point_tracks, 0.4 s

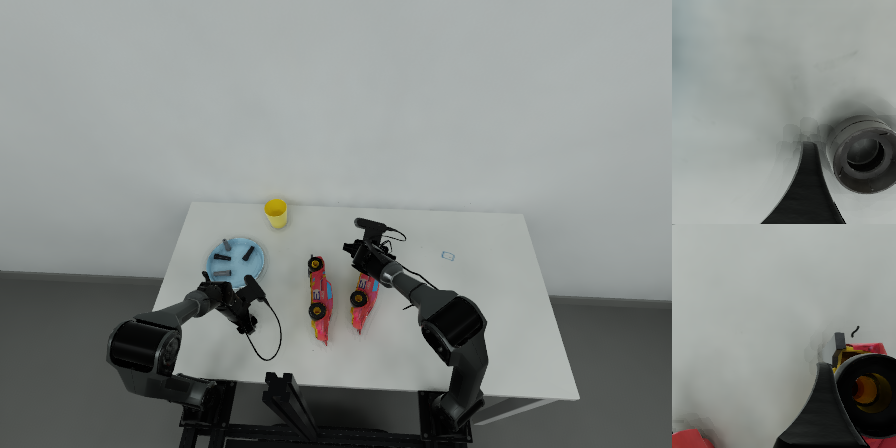R 102 78 1038, 16 0 99, 96 24 -15, 45. L -260 274 1030, 10 50 86, 63 64 -45, 57. Camera 1023, -1 -57 -82
0: (368.2, 254.0, 0.920)
1: (360.1, 247.9, 1.043)
2: (381.8, 253.5, 1.033)
10: (231.8, 306.1, 0.927)
11: (253.3, 328.9, 1.013)
12: (239.6, 308.9, 1.047)

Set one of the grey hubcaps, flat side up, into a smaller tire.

0: (369.4, 249.4, 0.926)
1: (362.0, 248.5, 1.049)
2: (379.7, 253.1, 1.041)
10: (231.8, 306.0, 0.927)
11: (250.5, 324.6, 1.020)
12: (242.3, 312.7, 1.040)
